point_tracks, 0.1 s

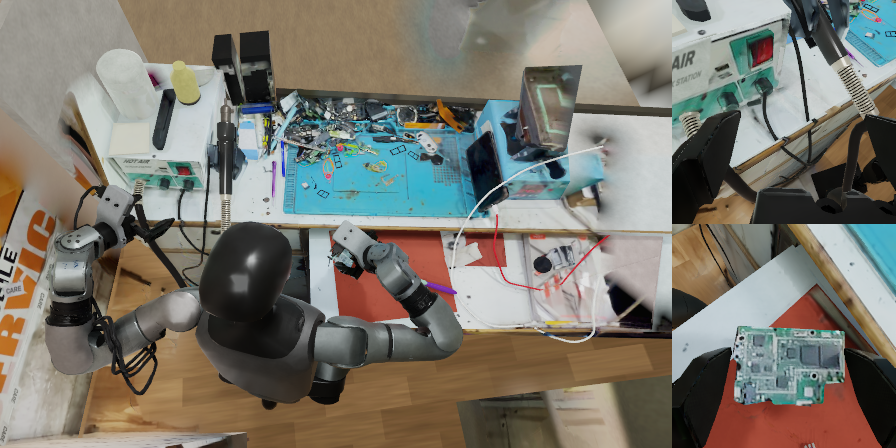R 27 62 992, -46 -4 89, 60 -75 27, 71. L -362 -27 873, 46 -43 78, 83 53 -20, 82. Camera 1021, 0 -33 -94
0: (376.8, 257.4, 0.886)
1: (336.0, 267.2, 0.980)
2: (359.7, 236.2, 1.005)
10: (100.9, 237.5, 0.779)
11: (173.0, 223.7, 0.863)
12: (135.0, 197.0, 0.883)

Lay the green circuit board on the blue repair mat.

0: (381.0, 243.1, 0.873)
1: (340.5, 252.0, 0.968)
2: (362.7, 225.3, 0.991)
